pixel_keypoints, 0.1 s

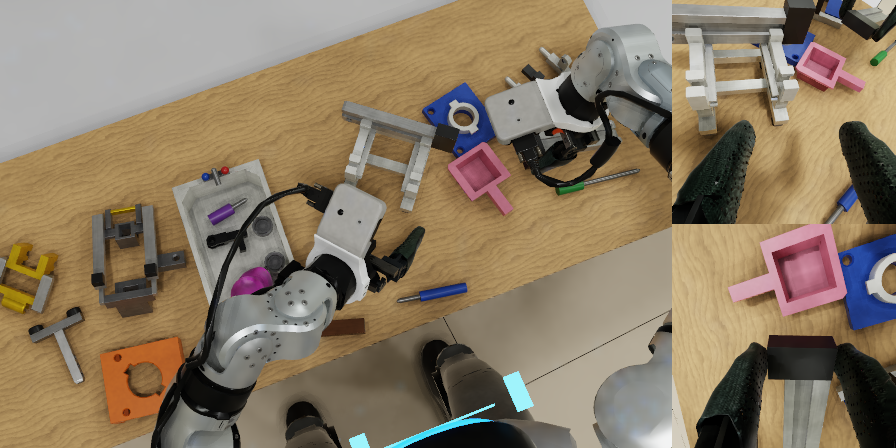R 214 -83 910, -25 39 89, -27 -91 32, 39. L 55 1 860, 50 -47 72, 85 44 -30, 50. Camera 951, 0 -26 -97

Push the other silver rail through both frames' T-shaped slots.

R756295483684406478678381465 L462600497571540475515482487
